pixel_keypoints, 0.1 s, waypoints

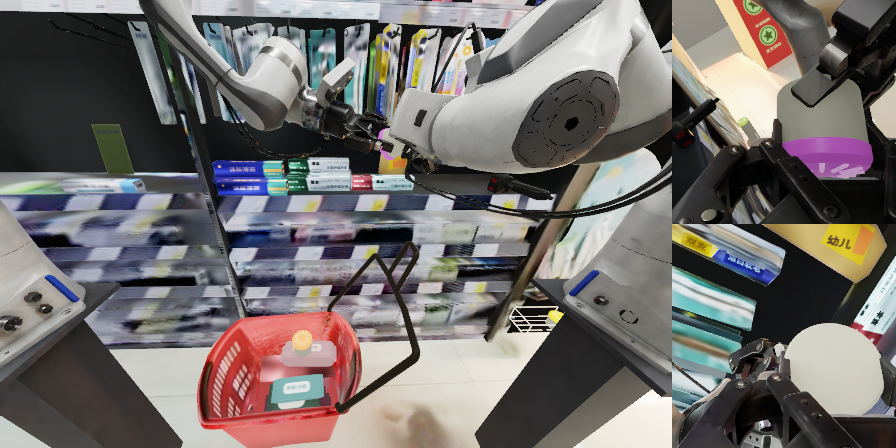R 153 -193 491, -8 -34 94, 43 84 34, 60. L 132 -192 500, 90 40 -15, -41 73 -55, 60. Camera 268, 1 -88 -48

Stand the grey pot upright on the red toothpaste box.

R592367498563357512569384485 L513353501558386526563372481
